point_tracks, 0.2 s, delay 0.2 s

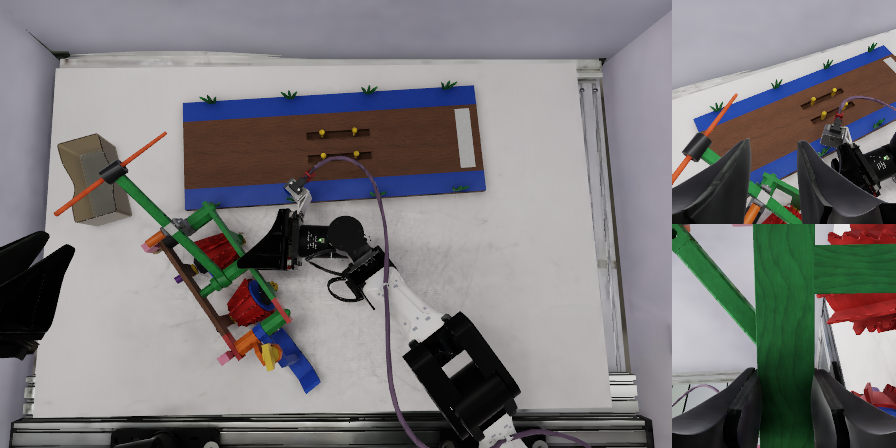R -152 62 732, -100 -3 4, 4 14 99, 28. L -273 23 395, 43 -87 22, 90 41 -14, 23. Camera 841, 1 -13 -99
0: (317.2, 262.2, 0.727)
1: (244.8, 258.9, 0.709)
2: (251.5, 260.4, 0.756)
10: (-36.6, 370.1, 0.369)
11: (62.4, 258.0, 0.392)
12: (25.3, 238.6, 0.397)

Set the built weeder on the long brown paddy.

0: (316.8, 262.1, 0.695)
1: (243.0, 259.1, 0.689)
2: (245.9, 259.7, 0.709)
10: (-36.7, 370.2, 0.368)
11: (62.9, 258.3, 0.392)
12: (24.7, 238.4, 0.397)
